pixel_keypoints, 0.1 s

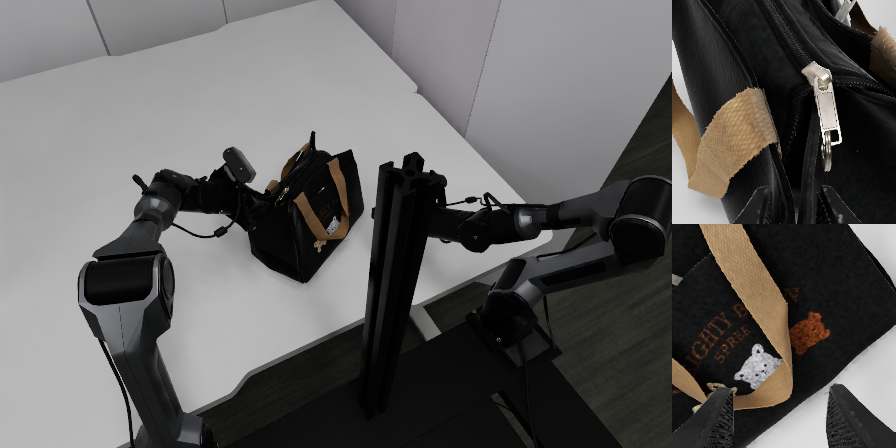R 98 -22 1012, -68 -14 72, 72 0 69, 38. L -151 -43 1005, 57 4 82, 54 73 -41, 17. Camera 937, 0 -61 -79

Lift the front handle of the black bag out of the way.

R593507512534490506554493511 L377459497426471501421460494
